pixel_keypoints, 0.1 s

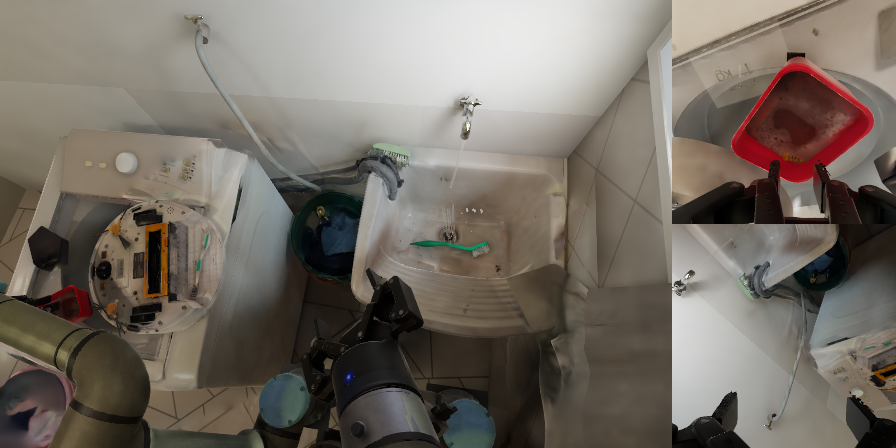R 13 93 500, -16 -44 88, -71 68 20, 88. L -745 206 1045, 42 -19 89, -85 -44 31, 30. Camera 1413, -14 -35 -92

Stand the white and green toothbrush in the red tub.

R533720500541569500480651500 L158646489205609491219626488
